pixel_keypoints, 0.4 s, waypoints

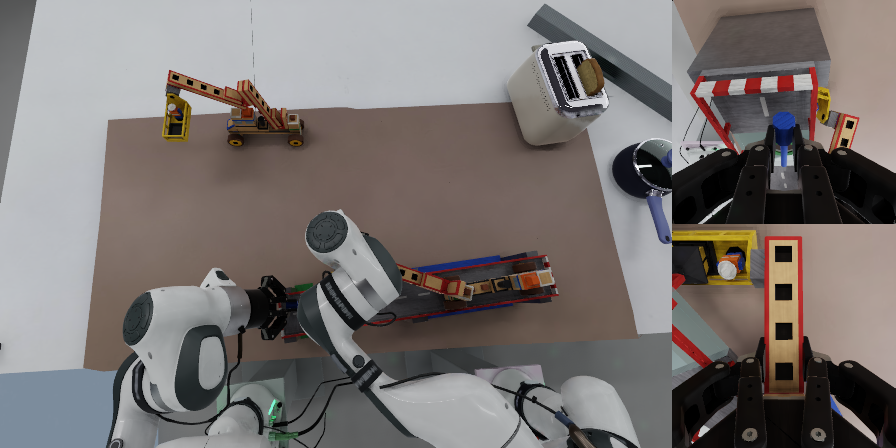R 65 106 793, 23 28 93, 30 -93 21, 32. L -105 189 718, 49 17 85, -5 -97 23, 17. Camera 934, 1 -23 -97

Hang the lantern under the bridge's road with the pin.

R516551483524569489527558481 L421626518457614512457628518
